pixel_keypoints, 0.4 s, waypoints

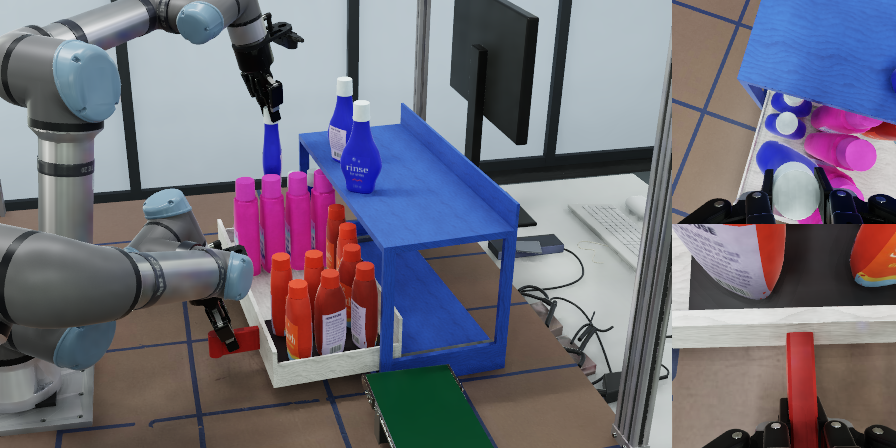R -196 220 1715, 30 82 48, 27 41 -87, 18. L -137 -233 1947, 22 81 54, 54 37 -76, 32. Camera 1005, 0 -90 -43

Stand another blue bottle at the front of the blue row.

R372598499395669495398677504 L421343532437414540430411526
